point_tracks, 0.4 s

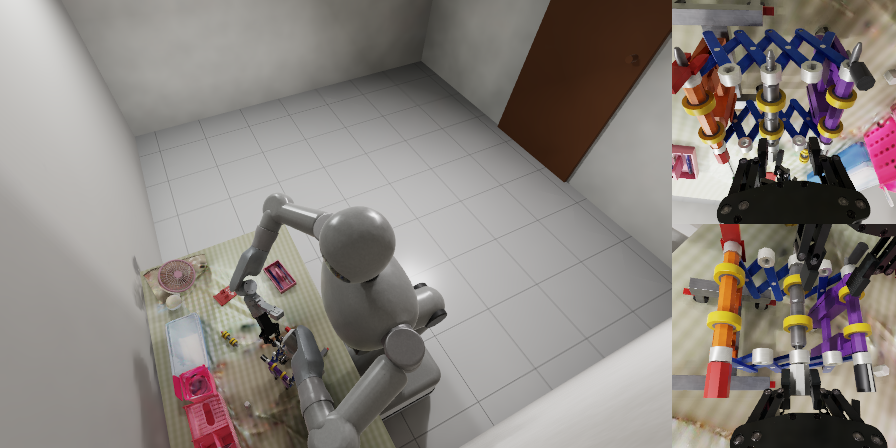R -244 477 1487, 45 88 13, -60 41 -69, 18. L -186 504 1407, -24 46 86, -59 63 -50, 39. Camera 1615, 0 -61 -79
0: (261.6, 316.6, 1.471)
1: (279.0, 338.9, 1.500)
2: (272.4, 344.8, 1.474)
10: (291.8, 350.5, 1.304)
11: (282.4, 361.8, 1.392)
12: (292.6, 349.4, 1.421)

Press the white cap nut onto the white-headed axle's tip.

0: (261.6, 316.7, 1.470)
1: (277.9, 339.9, 1.495)
2: (273.5, 343.8, 1.478)
10: (278.8, 356.3, 1.283)
11: (268.6, 367.3, 1.370)
12: (278.8, 353.8, 1.401)
